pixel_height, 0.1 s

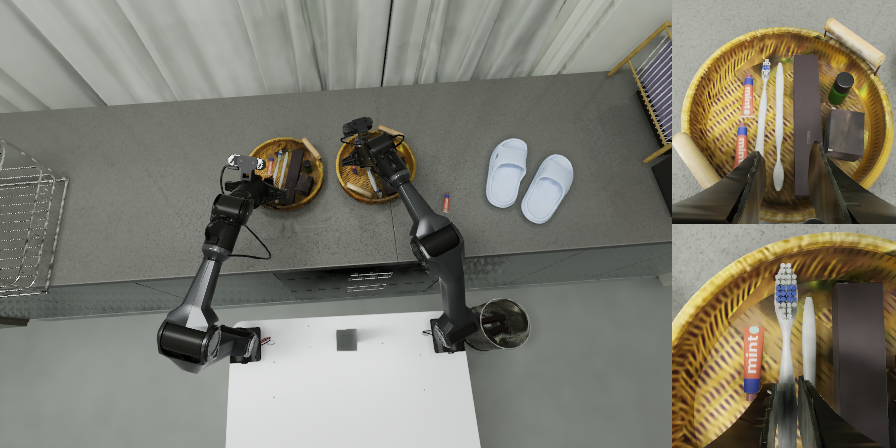R 49 938 537, -14 90 41, 95 1 31, 9. L -210 841 418, 12 72 68, 98 0 -17, 21. Camera 1017, -3 94 33, 100 3 0

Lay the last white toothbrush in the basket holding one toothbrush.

R363161054497500499491 L266181176500500500499
